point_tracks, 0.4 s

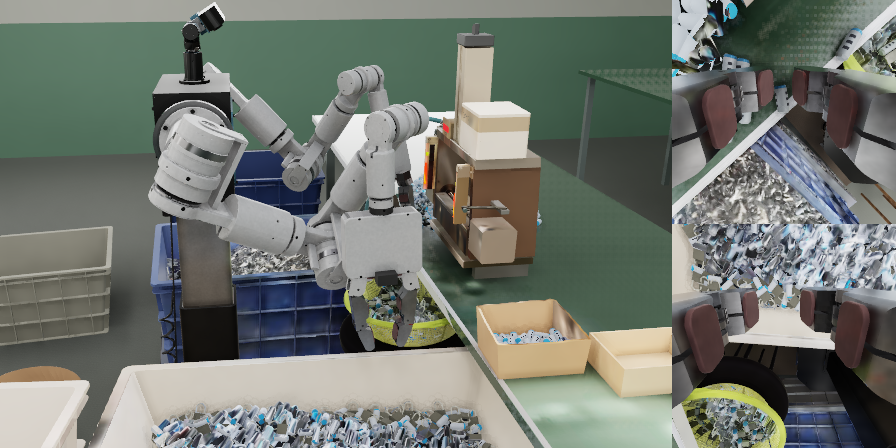R 98 242 1524, 3 94 33, -99 8 -14, 54. L 201 13 2161, 22 96 20, -56 29 -78, 32. Camera 769, 0 -94 -34
0: (382.9, 288.1, 1.485)
1: (401.1, 339.5, 1.529)
2: (366.1, 343.2, 1.519)
10: (396.4, 188.9, 2.137)
11: (400.3, 231.1, 2.141)
12: (409.0, 225.9, 2.181)

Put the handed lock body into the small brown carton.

0: (382.9, 288.1, 1.485)
1: (400.9, 339.5, 1.529)
2: (366.2, 343.2, 1.519)
10: (396.5, 189.9, 2.138)
11: (401.7, 231.3, 2.147)
12: (407.8, 227.6, 2.176)
